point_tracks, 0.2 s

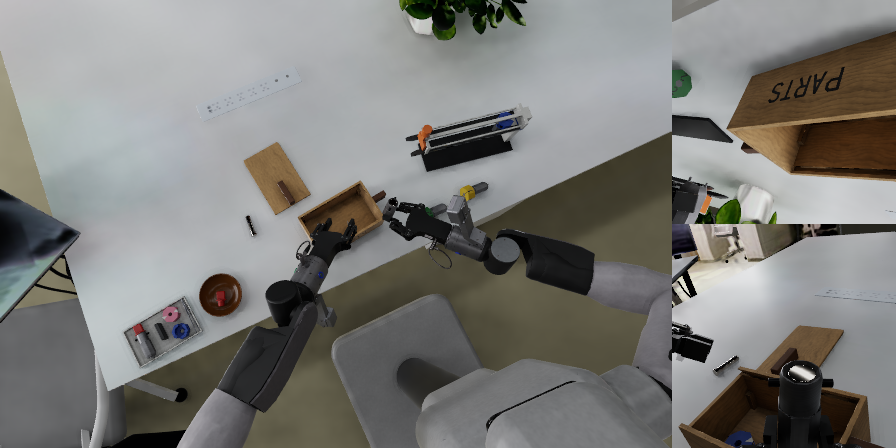R 127 -25 994, -89 -36 26, 44 -79 42, 25. L 8 2 957, 35 -59 73, -92 -8 38, 48. Camera 1120, 0 -22 -98
0: (441.1, 232.0, 0.962)
1: (387.3, 220.7, 0.984)
2: (394.9, 205.4, 1.003)
10: (319.3, 260.2, 0.870)
11: (325.6, 223.6, 0.970)
12: (353.9, 225.9, 0.944)

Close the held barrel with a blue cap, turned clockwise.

0: (441.0, 232.1, 0.962)
1: (388.3, 218.6, 0.987)
2: (393.7, 207.6, 1.000)
10: (319.9, 251.4, 0.868)
11: (323.6, 222.0, 0.977)
12: (352.1, 221.3, 0.953)
